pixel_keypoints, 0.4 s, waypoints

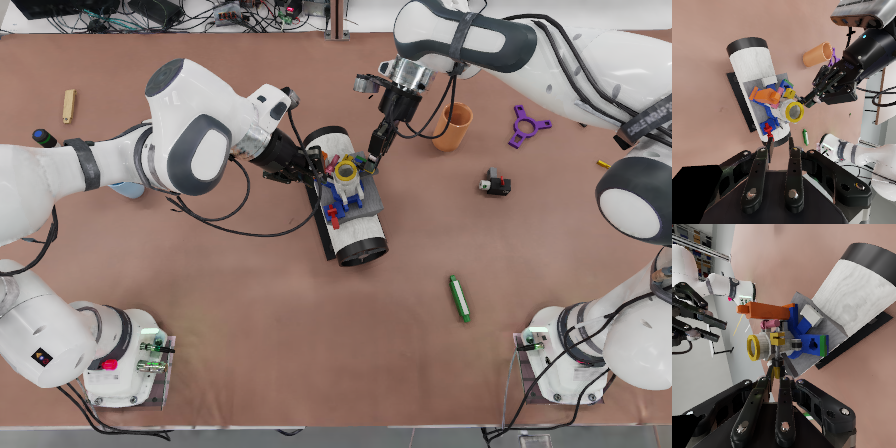R 81 -131 883, -36 83 43, 35 -30 89, 11. L -41 -90 805, 54 29 79, 84 -20 -50, 25. Camera 1038, 0 -35 -94

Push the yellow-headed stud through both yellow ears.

R554330511532409517534406506 L441396500490428498470439502
